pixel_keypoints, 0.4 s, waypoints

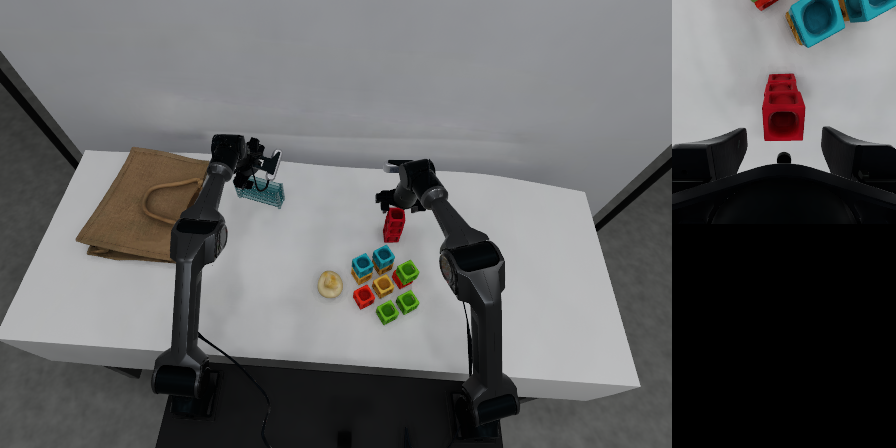R 170 -43 1112, -5 33 94, -100 -1 -4, 69. L -237 -158 1202, 8 12 99, 29 -95 9, 77. Camera 1101, 2 -50 -86

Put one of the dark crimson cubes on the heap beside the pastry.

R571451503580478503544477503 L407406504425399505413449502
